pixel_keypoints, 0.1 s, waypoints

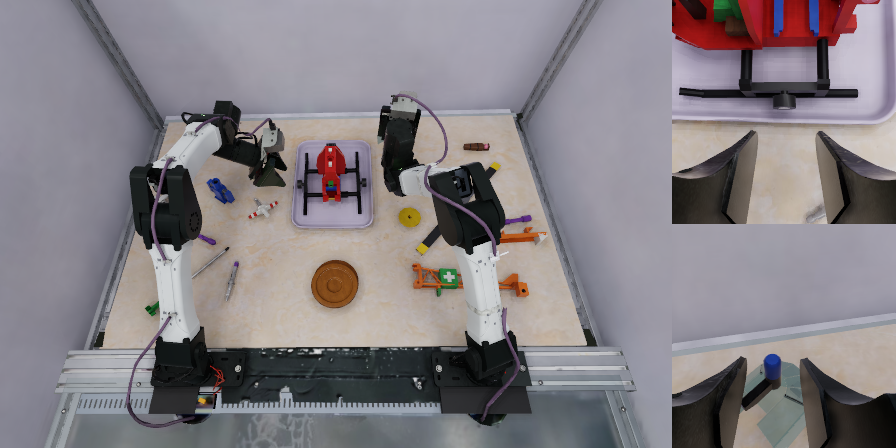R 171 -293 994, 18 -86 47, 98 14 -11, 45. L -141 -131 965, 85 23 47, 2 89 -46, 48. Camera 855, -2 -49 -87

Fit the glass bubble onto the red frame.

R558390500552339500573342501 L403405500446444498448409502
